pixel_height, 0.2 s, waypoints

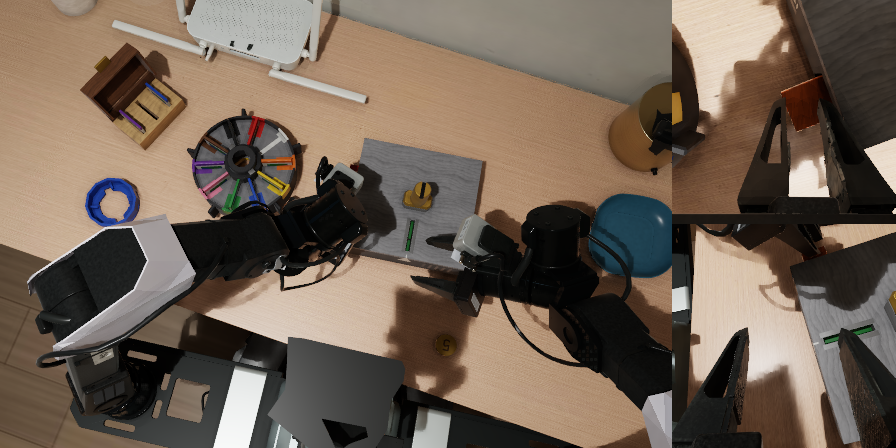R 123 791 129, -82 51 26, 41 20 89, 53. L -6 866 202, 27 87 41, 83 0 -56, 20. Camera 929, 0 98 22, 100 0 0

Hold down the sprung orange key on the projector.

R431249131505488487501 L333221065500498500501
